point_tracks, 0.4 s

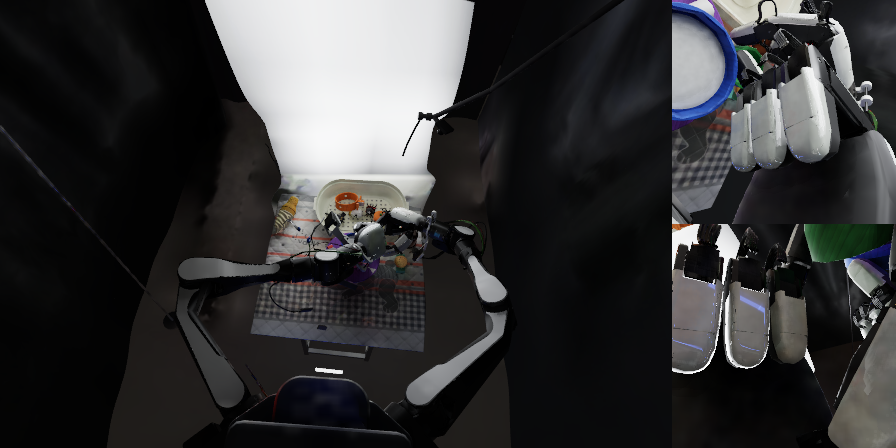R 130 60 1198, -86 50 -12, 50 74 -44, 47, tips 35 108 73, 37 36 78, 22 74 7, 37 72 -7, 50 71 -23. L 53 56 1145, -19 22 96, 87 -42 27, 69, tips 21 -119 81, 21 -23 83, 19 -76 9, 34 -74 0, 49 -77 -18. Camera 1162, 1 -52 -86
0: (412.1, 223.8, 1.212)
1: (373.0, 235.5, 1.213)
2: (385.1, 252.4, 1.184)
3: (0.035, 0.108, 0.073)
4: (0.037, 0.036, 0.078)
5: (0.022, 0.074, 0.007)
6: (0.037, 0.072, -0.007)
7: (0.050, 0.071, -0.023)
10: (365.1, 235.7, 1.030)
11: (367.4, 237.0, 1.157)
12: (340.9, 250.3, 1.133)
13: (0.021, -0.119, 0.081)
14: (0.021, -0.023, 0.083)
15: (0.019, -0.076, 0.009)
16: (0.034, -0.074, 0.000)
17: (0.049, -0.077, -0.018)

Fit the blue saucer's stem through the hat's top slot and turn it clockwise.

0: (412.1, 223.8, 1.212)
1: (377.1, 241.3, 1.203)
2: (380.8, 246.4, 1.194)
10: (365.3, 235.3, 1.027)
11: (371.3, 235.1, 1.157)
12: (337.6, 252.2, 1.127)
13: (0.020, -0.123, 0.081)
14: (0.020, -0.020, 0.083)
